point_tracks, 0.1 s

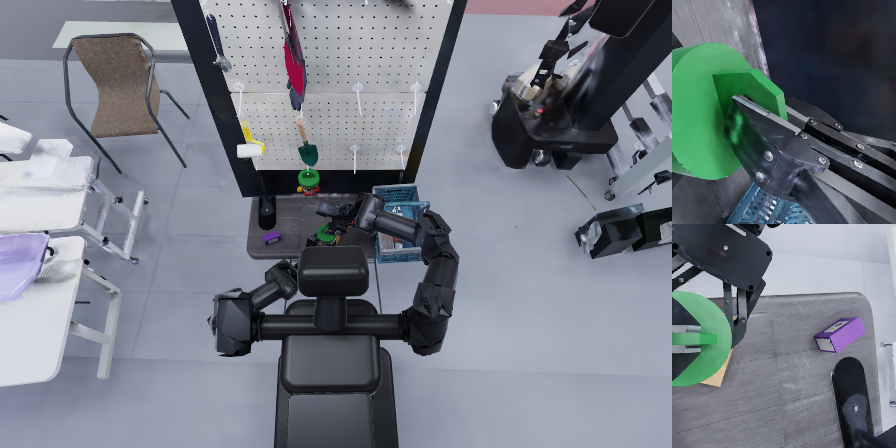R -31 28 1494, -49 34 80, 12 -89 45, 8. L -37 61 1558, 46 -57 68, 87 43 -23, 62. Camera 1480, 0 -46 -89
0: (343.4, 220.6, 1.397)
1: (328.0, 233.9, 1.487)
2: (328.9, 227.7, 1.500)
10: (312.9, 256.1, 1.476)
11: (335.7, 242.6, 1.549)
12: (318.9, 234.1, 1.568)

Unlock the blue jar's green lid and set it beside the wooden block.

0: (343.3, 218.2, 1.402)
1: (328.5, 232.7, 1.490)
2: (328.4, 228.2, 1.499)
10: (312.9, 256.1, 1.476)
11: (331.4, 240.4, 1.553)
12: (323.0, 236.2, 1.563)
